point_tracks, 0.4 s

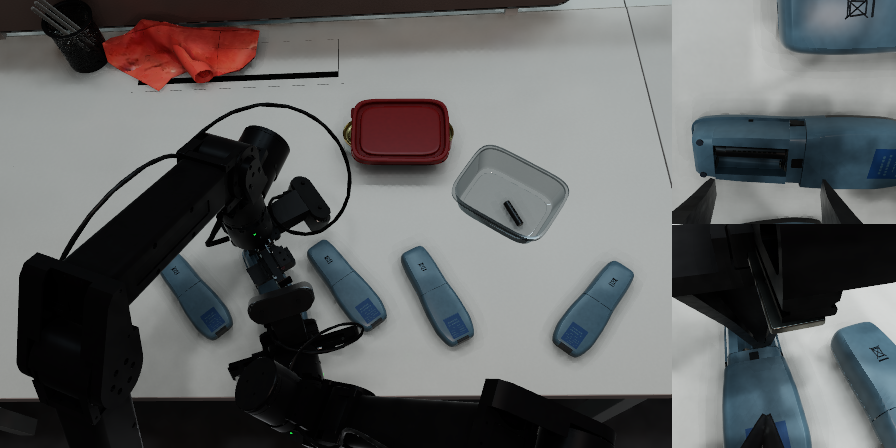R -69 119 876, -21 -59 78, 96 -29 4, 0. L -105 49 907, 8 46 88, 51 74 -44, 51. Camera 882, -8 -44 -90
0: (300.4, 378.6, 0.782)
1: (278.7, 312.8, 0.875)
2: (292.7, 308.5, 0.876)
10: (244.9, 218.9, 0.801)
11: (273.8, 278.2, 0.891)
12: (250.9, 240.0, 0.922)

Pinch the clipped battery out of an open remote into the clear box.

0: (301.9, 379.4, 0.784)
1: (281.0, 311.7, 0.875)
2: (295.2, 307.8, 0.876)
10: (246.6, 218.8, 0.802)
11: (274.6, 276.1, 0.895)
12: (253.1, 237.7, 0.924)
